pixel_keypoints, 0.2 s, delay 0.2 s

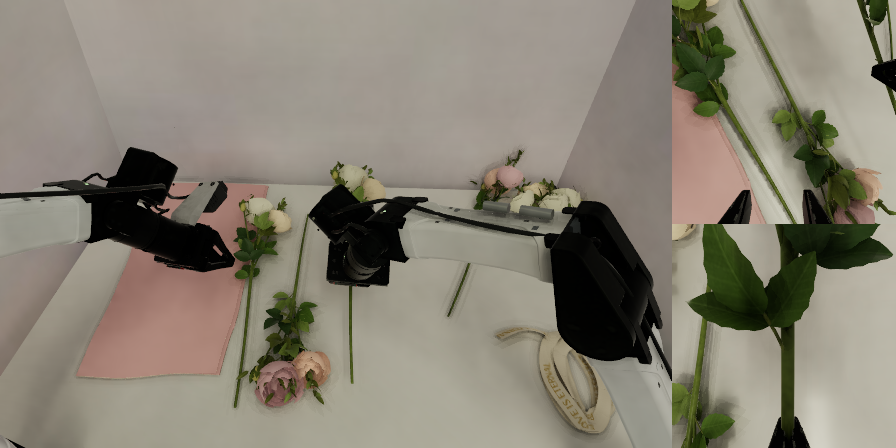R 28 88 797, -11 28 95, 99 11 9, 4. L -192 60 736, 54 35 76, 81 3 -59, 32. Camera 691, 1 -75 -66

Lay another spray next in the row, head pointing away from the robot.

R512578536497597529507598529 L326518500398555498376552502
